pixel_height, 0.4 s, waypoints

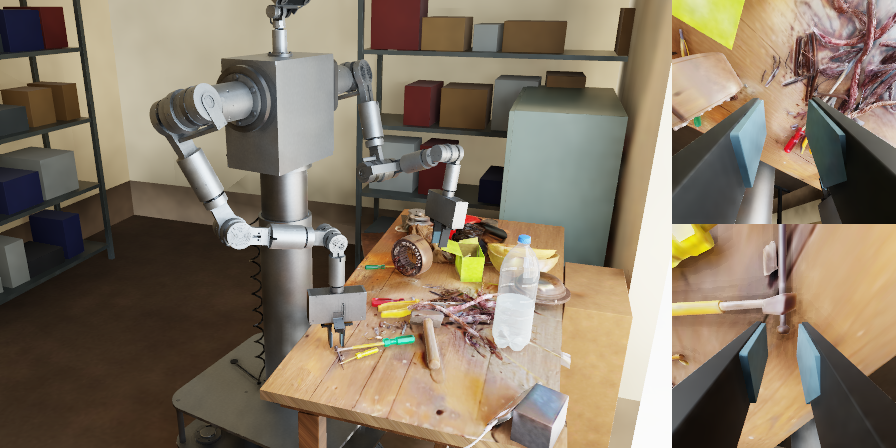R 0 856 1430, -1 100 0, -98 -1 -18, 23. L 326 706 1776, -13 99 -6, 42 -1 -91, 30. Base. Camera 879, 0 34 94, 100 0 0

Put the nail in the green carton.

R335344013500500500492 L440241173500500500501 B500500500
